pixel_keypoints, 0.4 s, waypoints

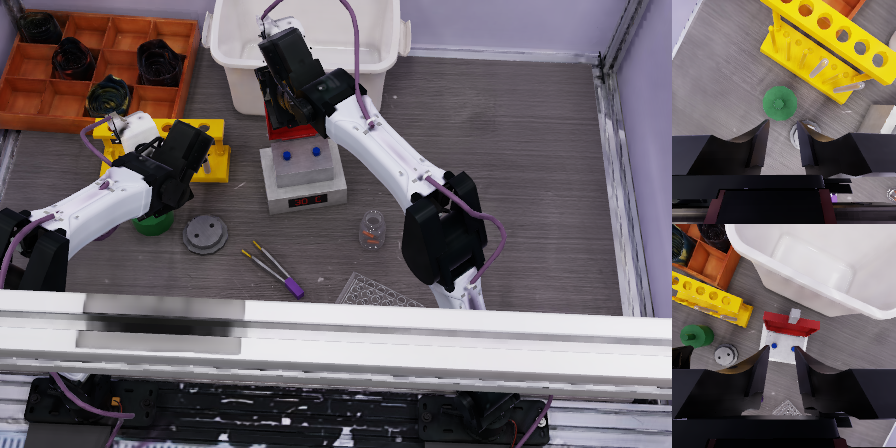R -73 -187 1350, -23 -25 94, 94 -31 14, 39. L -302 -44 1385, -40 -14 91, 84 -45 30, 43. Camera 1284, 0 -50 -87

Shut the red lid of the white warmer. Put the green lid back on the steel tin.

R469324503440298500480289499 L332476502331444501295474499
